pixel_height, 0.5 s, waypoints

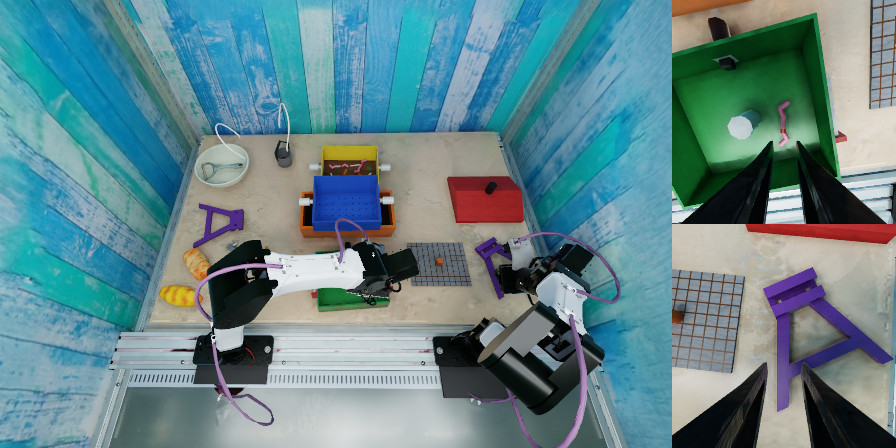R 433 800 297, -5 86 50, 100 0 9, 32. L 67 791 267, 5 97 25, 99 -1 -15, 24. Camera 852, -2 87 49, 100 2 0

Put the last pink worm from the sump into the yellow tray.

R503273051500500500499 L366287018500503501500
